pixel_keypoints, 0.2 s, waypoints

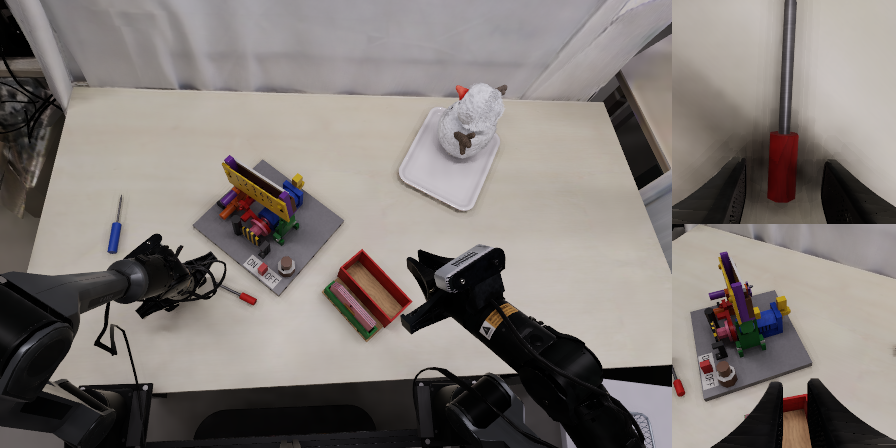R 120 55 597, -51 -45 73, 83 -46 30, 13. L -306 128 836, -22 25 94, 71 -62 33, 40. Camera 859, 11 -41 -91

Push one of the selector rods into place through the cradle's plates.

R648632498576565501591550499 L337585501360581502332614500
